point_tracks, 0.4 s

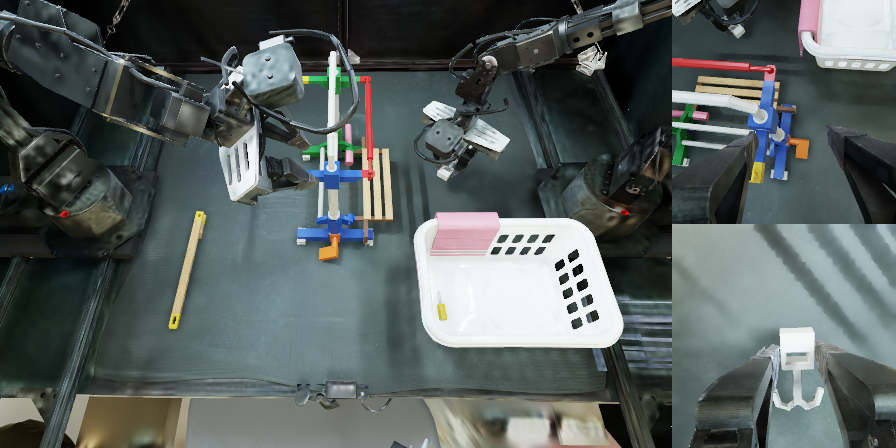R 214 -106 772, -13 65 75, -76 -55 34, 22. L -37 -77 499, 71 16 69, 18 90 -40, 46. Camera 674, -2 -50 -87
0: (470.8, 115.8, 0.682)
1: (456.5, 174.4, 0.765)
2: (438.0, 163.7, 0.779)
10: (218.5, 131.2, 0.416)
11: (310.3, 185.2, 0.486)
12: (302.3, 140.6, 0.512)

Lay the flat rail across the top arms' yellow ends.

0: (479.8, 96.4, 0.632)
1: (445.1, 154.5, 0.720)
2: (437.1, 147.2, 0.726)
10: (203.6, 157.4, 0.435)
11: (282.0, 214.6, 0.514)
12: (285.8, 168.0, 0.532)
